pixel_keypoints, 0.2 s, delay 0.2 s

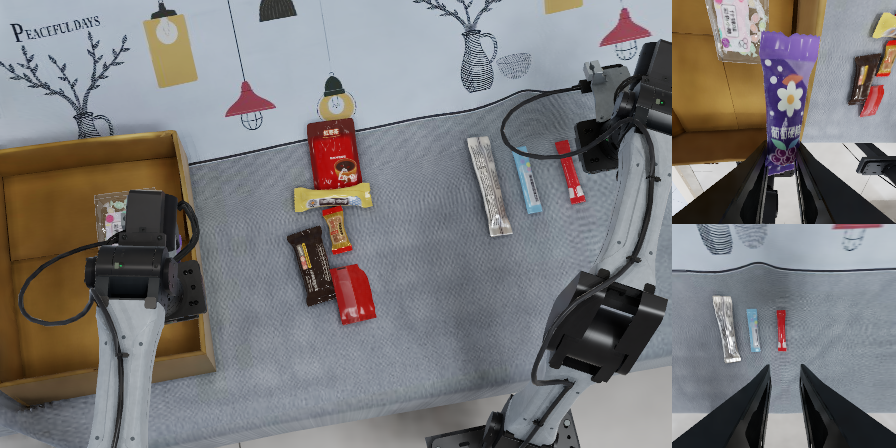R 356 -100 1331, -3 7 100, 98 -19 4, 32. L -209 101 1257, 0 21 98, 98 -20 4, 29. Camera 1419, 0 -23 -97

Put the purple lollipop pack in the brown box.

R790369500741396500782384500 L277620508314624508279631509
